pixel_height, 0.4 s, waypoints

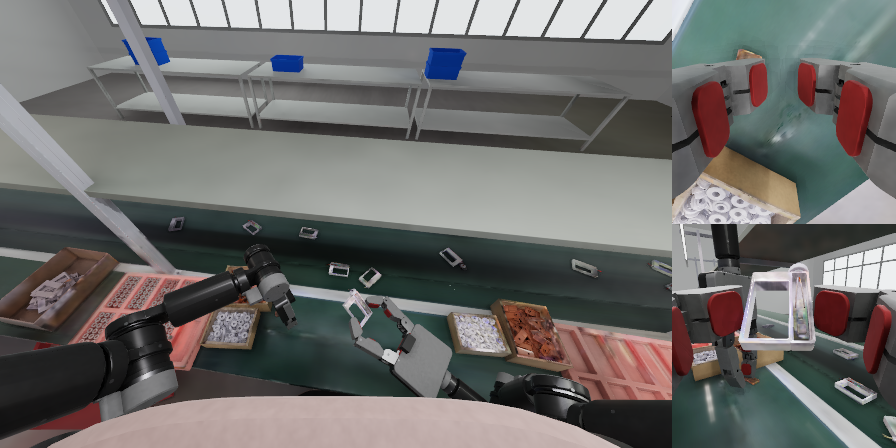R 70 644 269, -78 -16 60, 61 2 79, 32. L -168 856 320, 3 100 3, 52 1 -85, 33. Base. Camera 881, 1 73 69, 100 -1 0

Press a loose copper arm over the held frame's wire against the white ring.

R358309237500500500491 L286315026499516501501
